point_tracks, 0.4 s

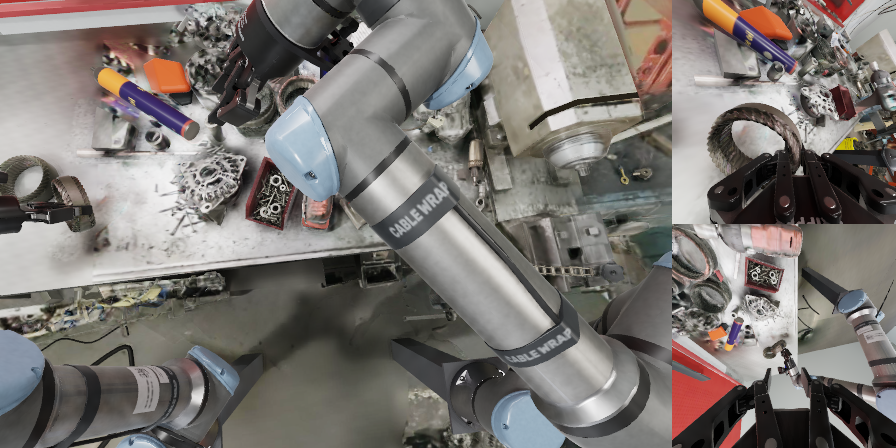R -156 -163 477, -67 29 69, 1 92 -38, 48. L -566 -33 797, 60 -11 79, 80 18 -57, 17. Camera 922, 5 -21 -98
0: (267.8, 46.0, 0.394)
1: (223.1, 83.1, 0.490)
2: (217.1, 123.5, 0.463)
10: (13.5, 214.1, 0.702)
11: (87.2, 210.7, 0.786)
12: (80.8, 208.1, 0.808)

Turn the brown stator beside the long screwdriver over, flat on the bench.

0: (267.9, 46.1, 0.394)
1: (223.1, 83.3, 0.490)
2: (217.2, 123.3, 0.464)
10: (-1.2, 239.6, 0.735)
11: (65.2, 219.6, 0.779)
12: (65.2, 216.3, 0.794)
